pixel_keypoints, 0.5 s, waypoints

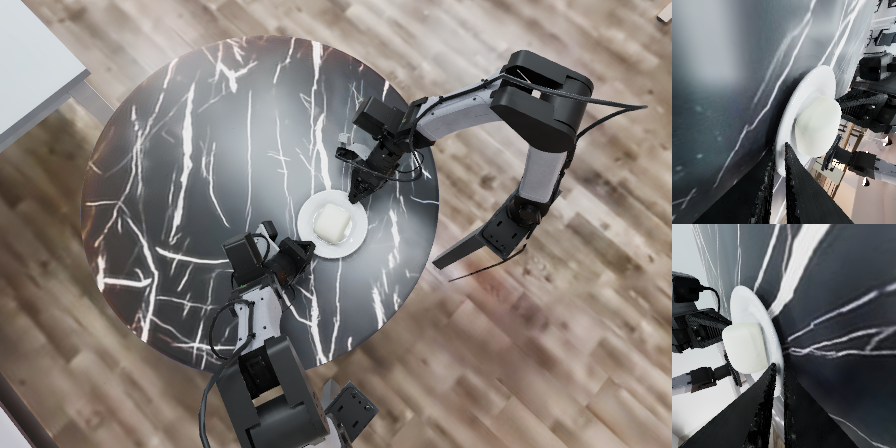R 42 -59 933, -51 69 50, 45 -29 85, 10. L -58 51 907, 51 -37 78, 45 -65 -61, 11. Camera 910, 0 -24 -97

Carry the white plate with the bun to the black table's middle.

R551392469518458475522454469 L438572466476528473472539469
